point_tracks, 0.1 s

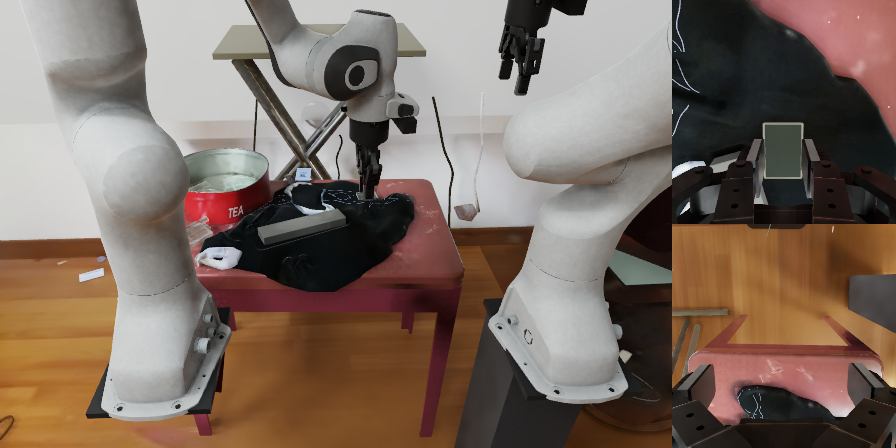R 340 -271 903, 0 82 57, 3 57 -82, 85. L 62 -74 955, 0 84 55, 17 54 -82, 24. Camera 584, 0 -83 -55
0: (527.0, 16.8, 0.834)
1: (503.4, 75.0, 0.946)
2: (521.9, 93.0, 0.860)
10: (368.9, 132.2, 0.890)
11: (369.1, 193.0, 0.937)
12: (364.3, 182.7, 0.974)

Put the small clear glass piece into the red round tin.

10: (350.9, 127.2, 0.903)
11: (351.0, 184.6, 0.960)
12: (348.9, 180.0, 0.977)
